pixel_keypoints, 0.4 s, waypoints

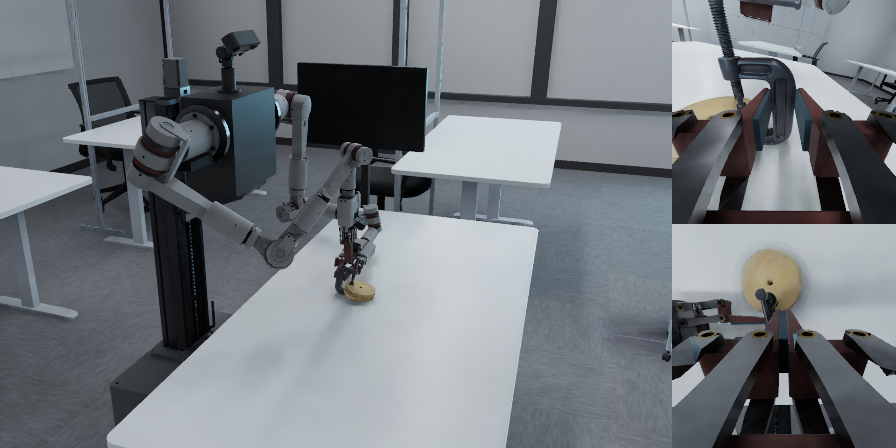R 36 97 1878, 1 94 34, -34 32 -88, 0. L 16 150 1935, -37 42 -83, -92 -29 26, 21. Camera 865, 0 -94 -34

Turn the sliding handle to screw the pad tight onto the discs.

R511491502513547502510550502 L519546500502574499509577502
